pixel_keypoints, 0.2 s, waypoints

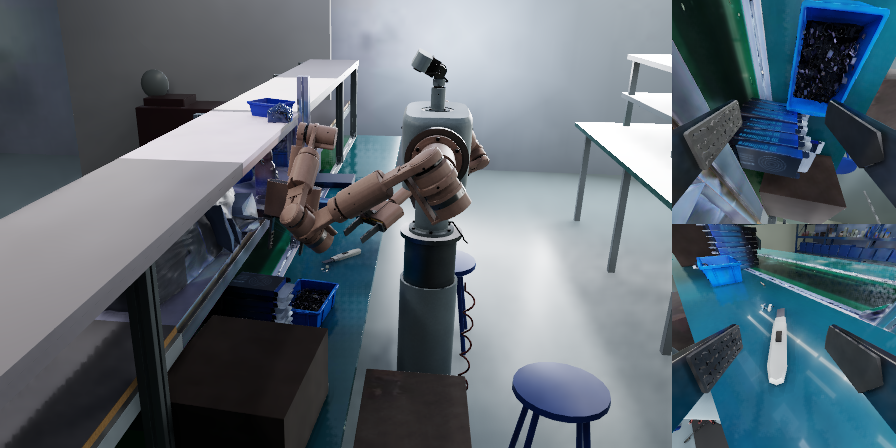R 70 40 2229, -70 58 -41, -64 -26 72, 82. L -143 65 1747, -16 96 21, 98 18 -12, 82. Camera 873, 0 -94 -34

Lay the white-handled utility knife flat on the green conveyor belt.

R541489497529524497509512497 L456473500468539500432529500
